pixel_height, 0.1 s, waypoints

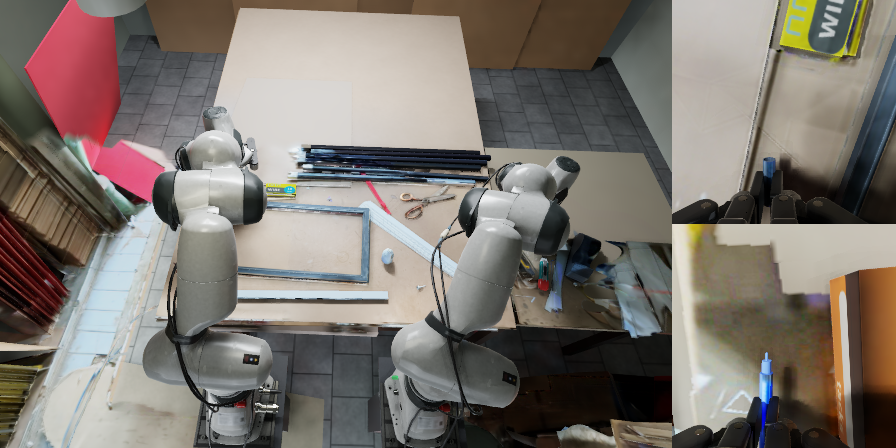R 718 1176 678, 9 100 -1, 98 -9 -15, 8. L -335 1137 820, -1 100 0, 22 0 -97, 10. Camera 1169, 2 87 50, 100 -3 0

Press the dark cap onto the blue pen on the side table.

R526219041500500500492 L246178073506512496491
